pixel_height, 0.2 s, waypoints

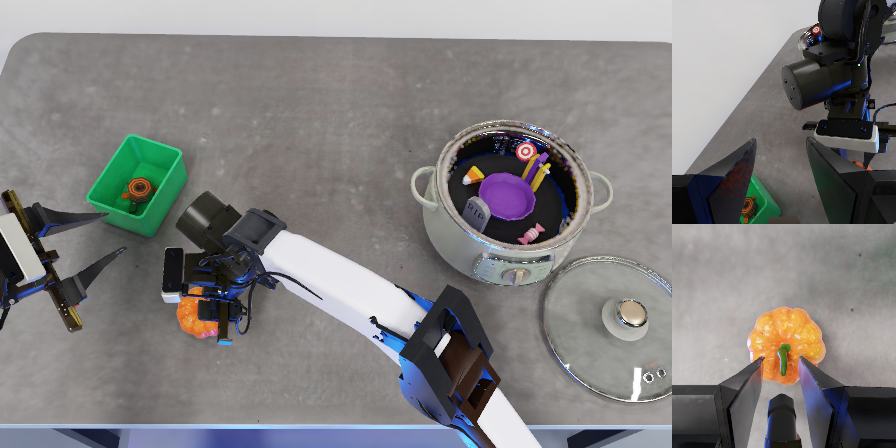R -170 831 325, -40 92 -2, -6 -1 100, 28. L -257 628 329, 70 35 62, 46 44 -77, 42. Camera 904, 1 88 48, 100 -1 0

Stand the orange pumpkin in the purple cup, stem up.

R209305069500500500499 L107235277500500500501
